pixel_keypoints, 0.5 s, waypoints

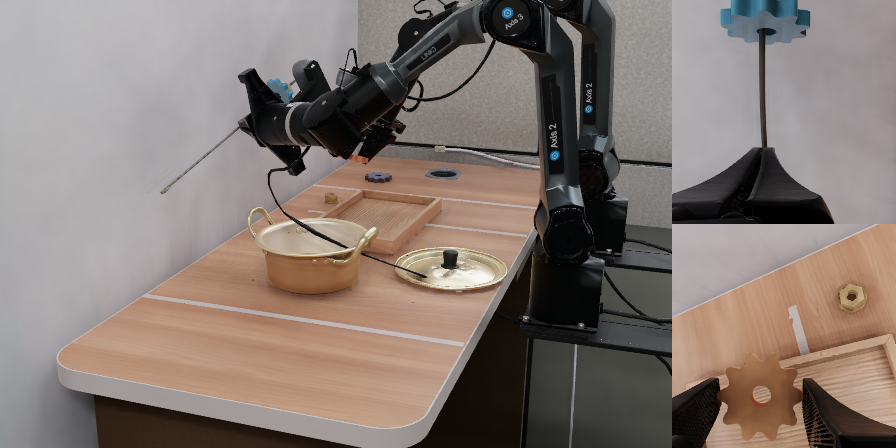R 32 -123 1545, -50 83 25, 57 10 81, 55. L -128 -149 1311, -57 -10 81, 43 81 40, 3. Camera 484, 0 -95 -31

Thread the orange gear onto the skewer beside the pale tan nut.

R547243481491306465499324444 L458350500417357499411340501
